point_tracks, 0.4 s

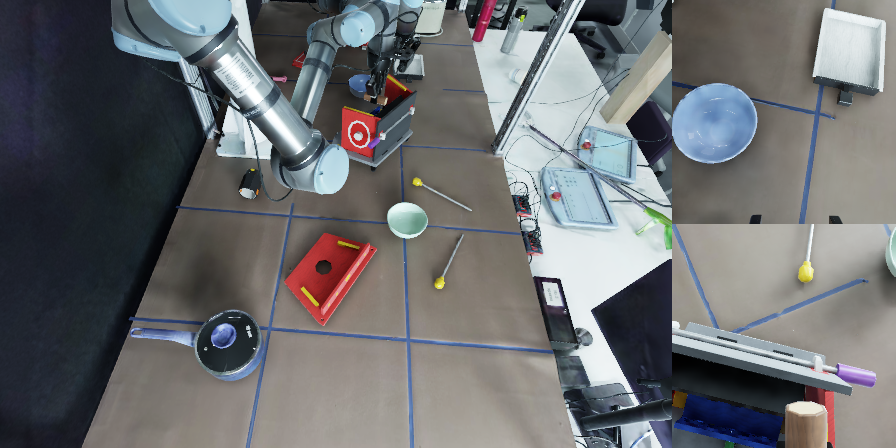R 131 -415 1179, 1 59 81, -46 72 -52, 26. L 242 -642 1395, 2 24 97, 99 -12 1, 47. Camera 1024, 1 -57 -82
0: (379.1, 62.8, 1.082)
1: (378.6, 93.8, 1.191)
2: (373.0, 101.4, 1.167)
10: (403.2, 35.6, 1.278)
11: (406.7, 57.9, 1.395)
12: (389.6, 59.9, 1.394)

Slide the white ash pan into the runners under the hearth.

0: (375.5, 61.0, 1.114)
1: (374.2, 93.4, 1.216)
2: (371.5, 96.5, 1.206)
10: (407.1, 38.3, 1.309)
11: (410.0, 59.2, 1.427)
12: (393.3, 60.6, 1.426)
